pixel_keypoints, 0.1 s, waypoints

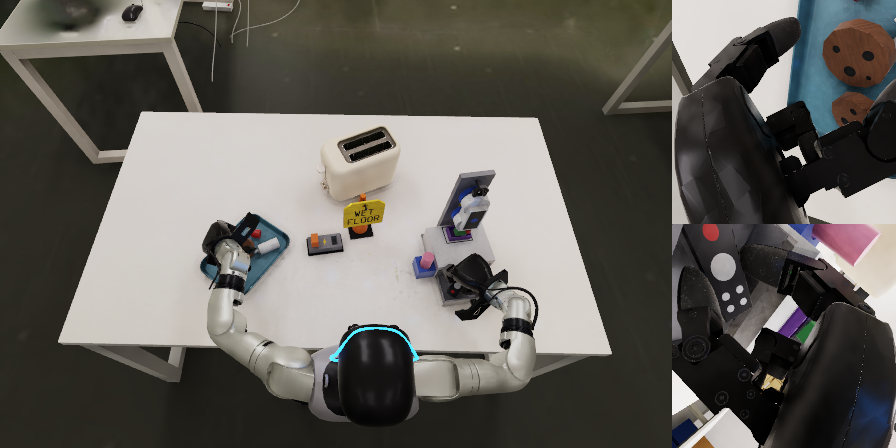R 329 162 1066, 5 35 94, -75 -61 27, 26, tips 5 68 131, 3 103 127, -40 45 61. L -257 39 1091, 46 10 88, 68 60 -42, 76, tips -9 -40 132, -10 -129 135, -41 -42 56. Camera 1046, 0 -50 -87

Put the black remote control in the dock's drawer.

R634575496631601495612579498t499497501i500502500m500500500 L375516500419539498397505501t500499500i500501500
